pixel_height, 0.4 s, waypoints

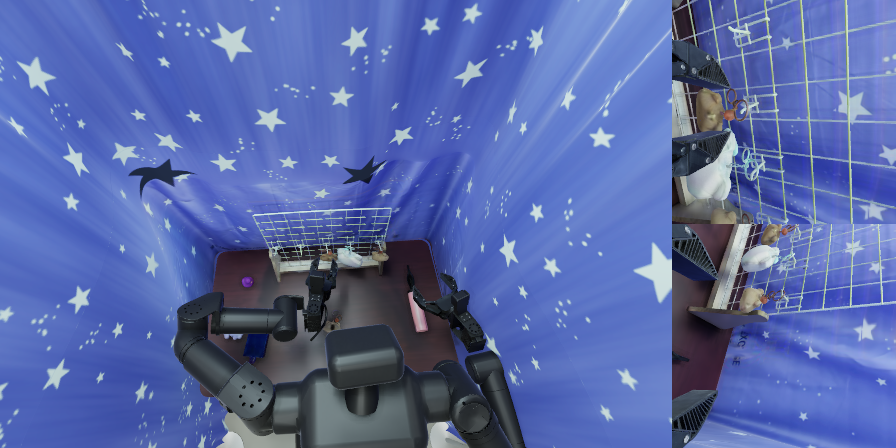R 294 1061 377, -39 34 85, 91 0 41, 108. L -64 1064 443, 12 37 92, 99 1 -13, 49. Camera 1316, -2 87 49, 100 2 0

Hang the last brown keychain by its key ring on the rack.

R426277255 L327277225468492503501
